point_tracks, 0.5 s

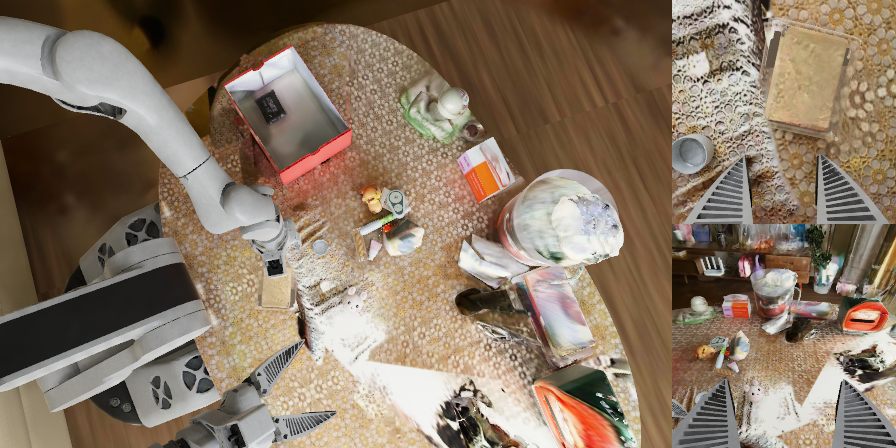R -38 269 776, 70 -21 68, 43 89 -17, 119. L -137 58 1105, 0 22 98, -98 18 -4, 75. Camera 1118, 1 -17 -99
0: (257.6, 413.1, 0.693)
1: (297.5, 341.3, 0.787)
2: (331.2, 417.0, 0.764)
10: (274.1, 238.2, 0.988)
11: (261.7, 250.9, 1.103)
12: (299.5, 243.9, 1.107)

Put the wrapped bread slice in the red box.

0: (257.6, 413.1, 0.693)
1: (297.5, 341.4, 0.787)
2: (331.1, 416.9, 0.764)
10: (270.9, 249.8, 0.954)
11: (257.8, 261.3, 1.069)
12: (297.8, 255.5, 1.072)
